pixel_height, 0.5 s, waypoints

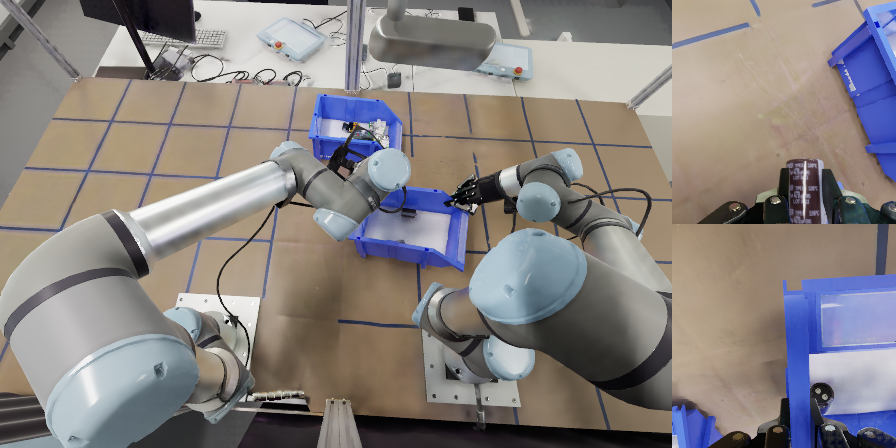R 347 804 440, -57 81 14, -29 -4 -96, 14. L 43 715 446, -18 88 45, 49 -31 81, 25. Camera 948, 0 91 41, 100 -1 0

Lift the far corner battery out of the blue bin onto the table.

R451210102510498520486 L329203083507516510476
